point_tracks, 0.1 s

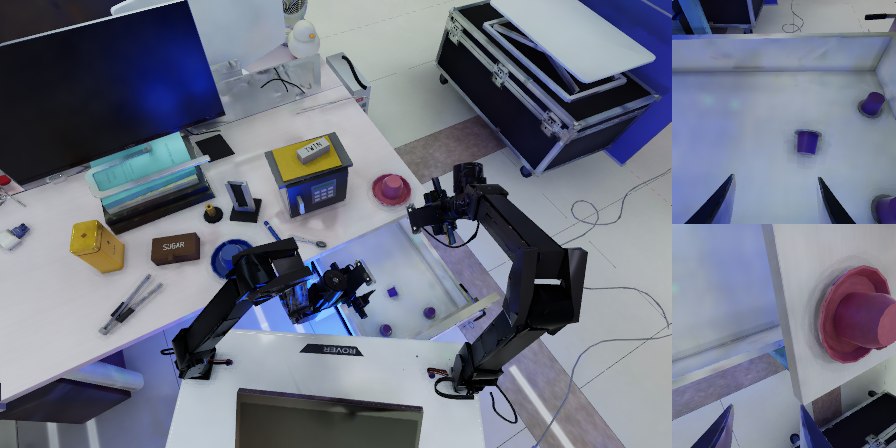R 246 -23 927, -26 10 96, -24 -97 4, 38. L 86 169 974, 75 -12 66, 48 78 -41, 48. Camera 873, 2 -50 -87
0: (455.0, 208.8, 0.811)
1: (431.3, 225.8, 0.926)
2: (425.9, 204.8, 0.928)
10: (334.7, 295.5, 0.895)
11: (373.3, 295.2, 0.960)
12: (360.7, 274.4, 0.988)

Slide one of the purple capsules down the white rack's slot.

0: (455.6, 207.0, 0.809)
1: (432.3, 222.8, 0.924)
2: (427.2, 202.1, 0.925)
10: (347.7, 295.7, 0.938)
11: (384.6, 300.5, 0.995)
12: (375.8, 280.5, 1.024)
